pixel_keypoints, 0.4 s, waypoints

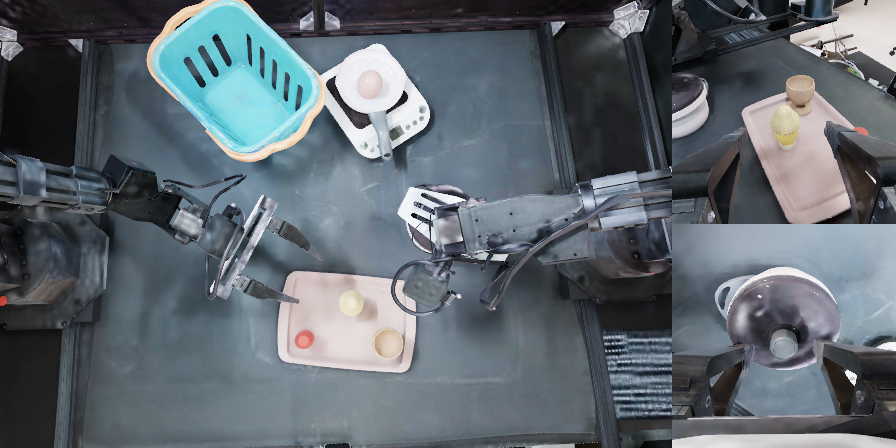R 170 -10 658, 11 -3 99, -89 -45 8, 51. L -46 76 623, 87 48 10, -46 87 -15, 64. Camera 739, 1 -20 -98

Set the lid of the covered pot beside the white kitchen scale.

R623493512629505510590476509 L395519500454619499483538501
